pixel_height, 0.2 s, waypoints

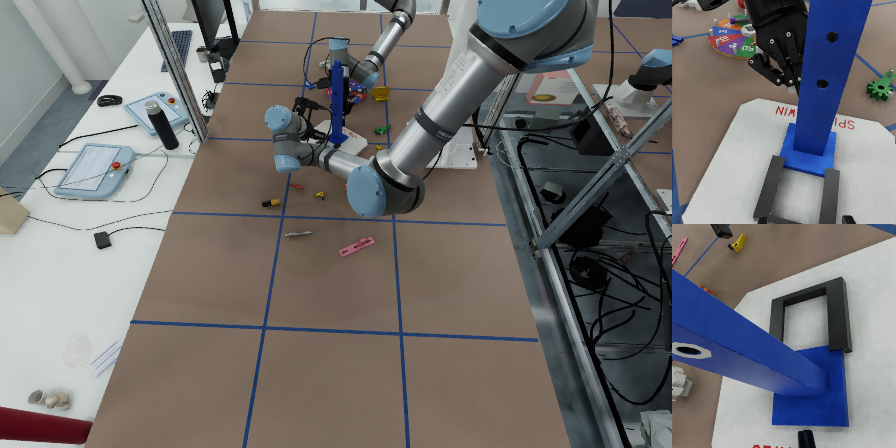R 29 952 1180, 6 75 -65, -67 51 53, 1. L -71 887 1022, 34 74 58, 89 -5 -45, 52. Camera 1006, 0 82 57, 100 0 0

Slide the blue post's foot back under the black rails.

R341130044498499500499 L317136119500500500499
